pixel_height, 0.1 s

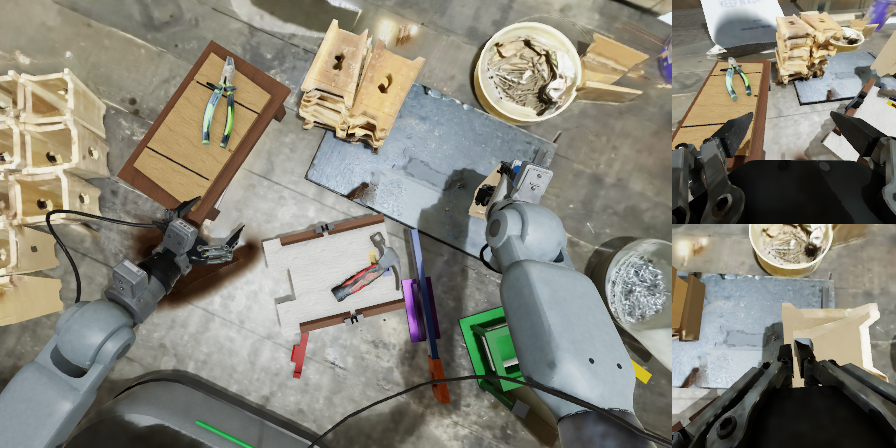R 328 834 150, 21 90 38, 94 -7 -34, 7. L -218 772 97, 45 57 69, 84 -1 -54, 101. Camera 1003, 0 100 9, 100 0 0

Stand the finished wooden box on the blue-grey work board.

R490190153500500500493
